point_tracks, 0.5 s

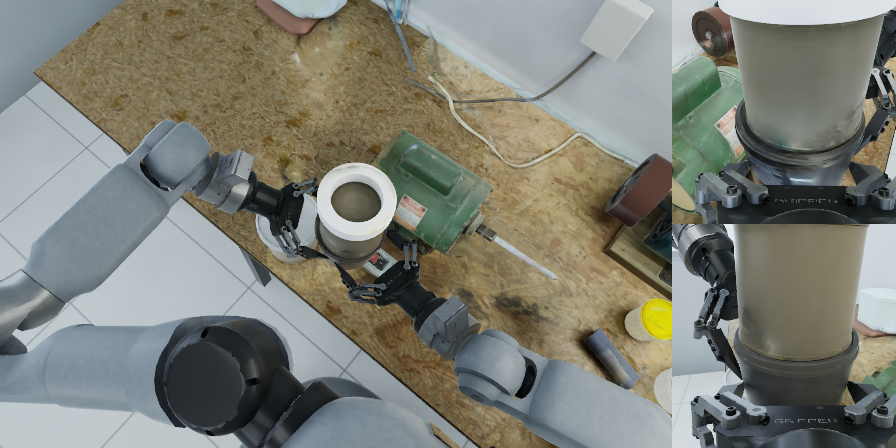R 37 35 882, -61 -58 54, 77 -59 24, 99. L -1 14 889, 80 36 47, -21 91 -34, 97. Camera 1034, 0 -37 -93
0: (404.6, 290.1, 0.818)
1: (330.5, 265.4, 0.868)
2: (383.2, 224.3, 0.896)
10: (276.3, 205.5, 0.832)
11: (328.2, 263.7, 0.869)
12: (342.6, 201.6, 0.909)

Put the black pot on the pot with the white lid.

0: (387.2, 278.8, 0.817)
1: (322.3, 248.7, 0.871)
2: (357.7, 220.5, 0.890)
10: (260.4, 197.5, 0.830)
11: (316.1, 245.6, 0.871)
12: (326.1, 204.7, 0.899)
